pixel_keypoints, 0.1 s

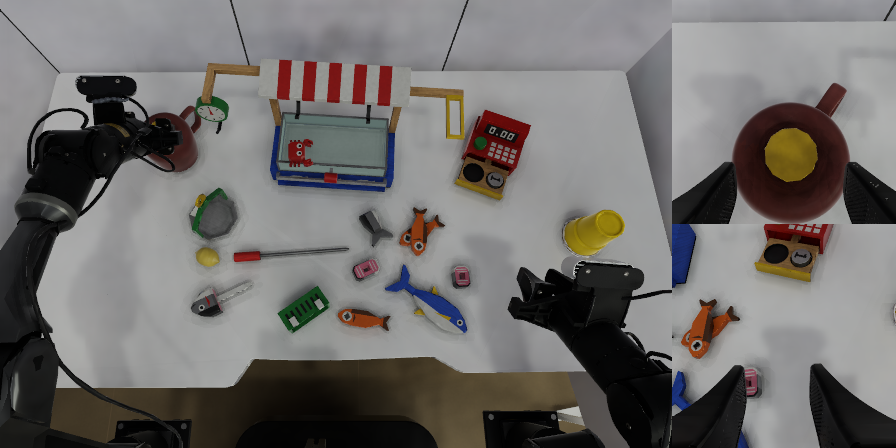R 281 74 597, -9 -45 89, 99 6 13, 35. L -308 -153 717, 0 -32 95, 100 -1 0, 59. Camera 757, 0 -31 -95

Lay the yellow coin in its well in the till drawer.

R755668500685578501718581499 L287375517344357513295357513
